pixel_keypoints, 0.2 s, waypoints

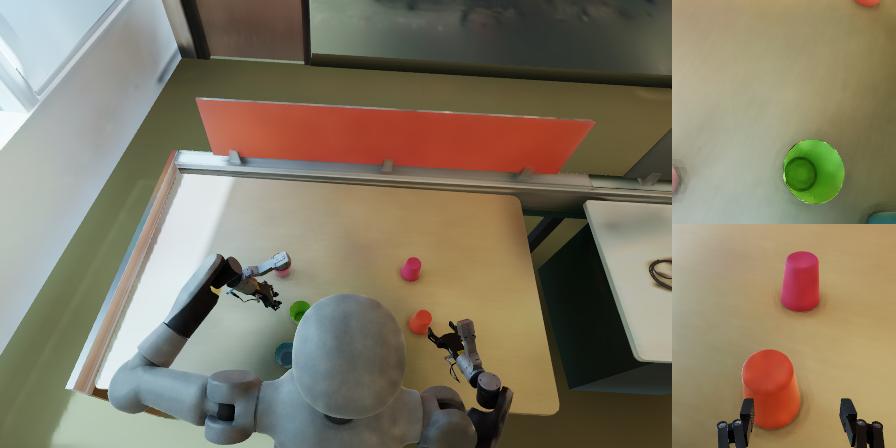R 350 348 1251, -25 -43 87, 96 -21 18, 69. L -199 247 1251, 45 43 78, 37 71 -60, 27. Camera 1344, 3 -54 -84

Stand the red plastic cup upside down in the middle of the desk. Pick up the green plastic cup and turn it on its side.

R621700501589664501614654501 L418594500441618502438603498
